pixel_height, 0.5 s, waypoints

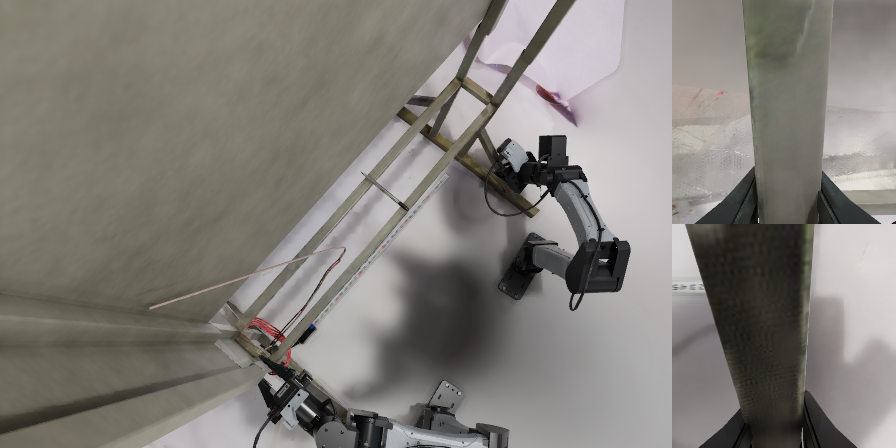R 469 1286 472, -42 83 37, 66 0 75, 22. L -141 934 -44, -75 -10 65, 65 0 76, 27. Camera 1385, 0 97 24, 100 0 0

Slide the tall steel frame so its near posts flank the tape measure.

R513177088496513490478 L267358469501511506473
